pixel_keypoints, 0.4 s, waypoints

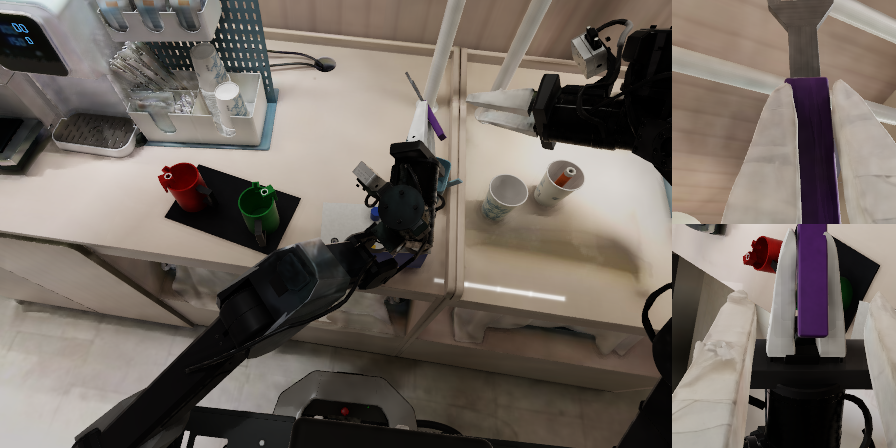R 199 -158 539, -76 -27 59, 55 23 80, 40. L 134 -164 594, 15 -97 19, -54 -24 -81, 17. Camera 762, 0 -45 -89

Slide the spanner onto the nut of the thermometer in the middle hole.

R742343500638314504650342497 L581450491588330501592340479
